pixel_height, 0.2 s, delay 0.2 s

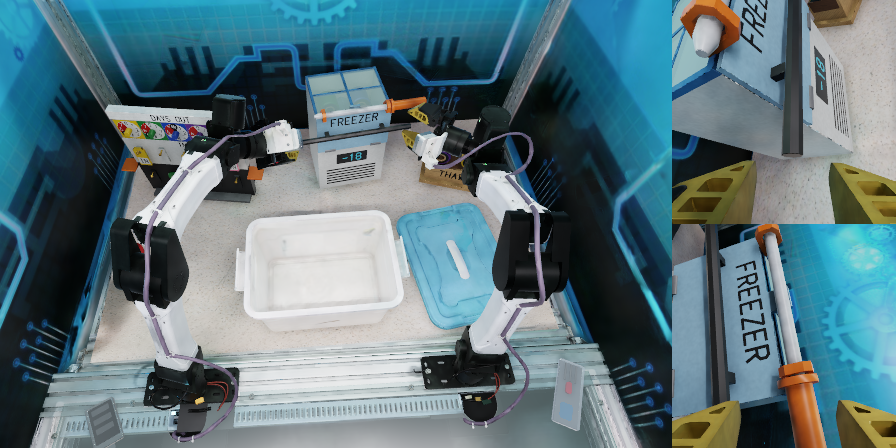R 169 648 676, -84 3 54, 12 -96 25, 46. L -101 694 657, 69 49 52, 19 58 -79, 37. Camera 945, 0 85 53, 100 0 0

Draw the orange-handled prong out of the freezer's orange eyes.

R419114298525500487499 L293143255499501501499
